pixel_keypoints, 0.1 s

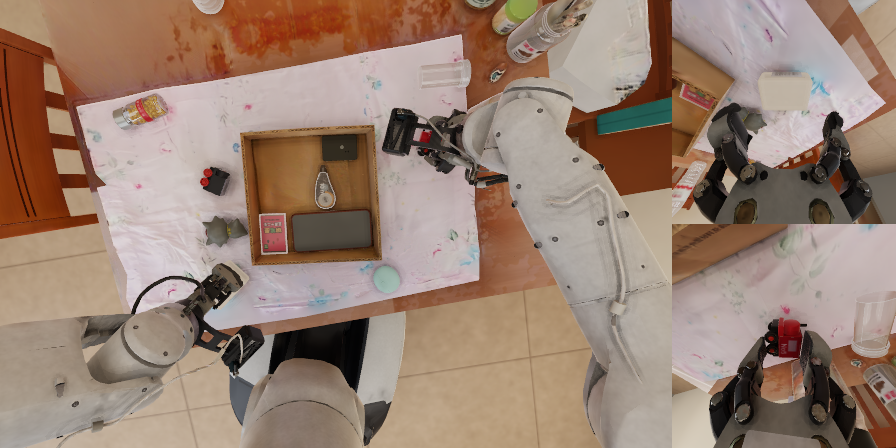R 183 -149 632, -17 -16 97, 23 -97 -12, 48. L -234 135 645, 3 -10 99, -68 73 10, 104. Camera 706, 0 13 -99

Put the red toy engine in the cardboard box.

R629376489592393487596373495 L349642500357641501400570500
